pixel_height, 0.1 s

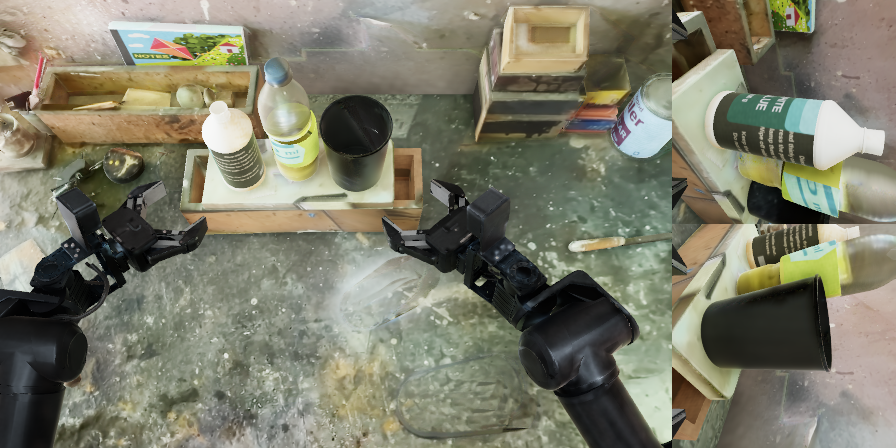R 77 736 349, -64 24 73, 77 10 64, 93. L -256 734 354, 66 24 71, 75 -11 -66, 95. Camera 891, -4 92 39, 100 4 0

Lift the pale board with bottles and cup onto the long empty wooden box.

R411205158499500500501 L182204161500500500501
